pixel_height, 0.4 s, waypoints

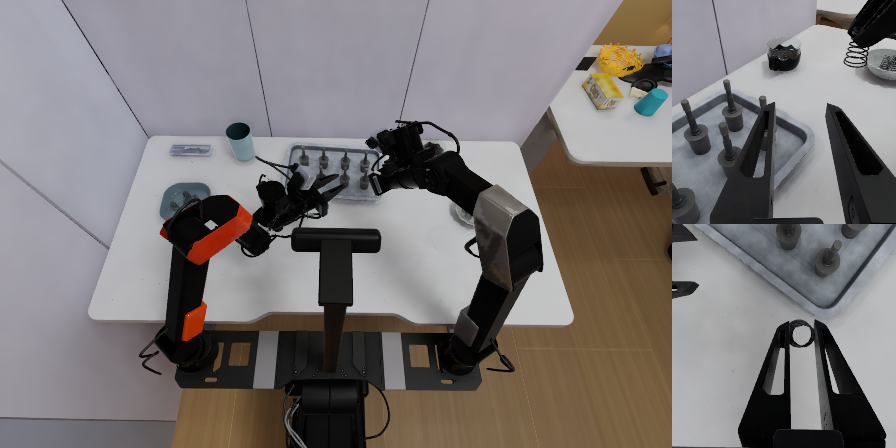R 112 694 527, -34 77 54, 84 -1 54, 15. L 19 715 526, 83 2 56, 56 0 -83, 29. Camera 873, 2 87 49, 100 -2 0

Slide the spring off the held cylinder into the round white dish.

R398182168500503500485 L333182160501499499501
